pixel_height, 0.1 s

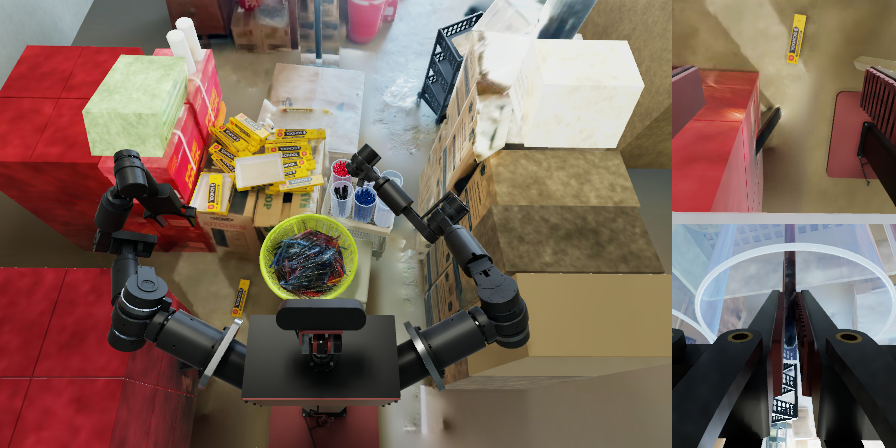R 169 1285 923, 25 81 53, -90 1 43, 7. L -483 1086 574, -1 100 4, 100 1 3, 86. Camera 1442, 2 88 47, 100 -2 0

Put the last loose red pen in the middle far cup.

R369177149500500501493 L179225356500500500500
